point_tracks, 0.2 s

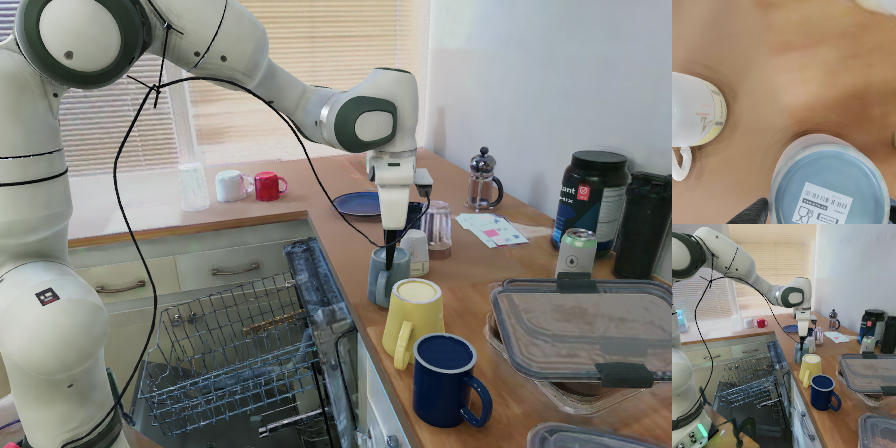R 102 59 881, 2 93 37, -4 37 -93, 76. Camera 494, -3 -92 -38
0: (389.7, 195.7, 0.836)
1: (386.8, 244.2, 0.925)
2: (389.9, 265.8, 0.836)

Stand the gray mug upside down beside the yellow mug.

0: (389.2, 195.3, 0.836)
1: (386.6, 247.6, 0.908)
2: (388.5, 260.1, 0.857)
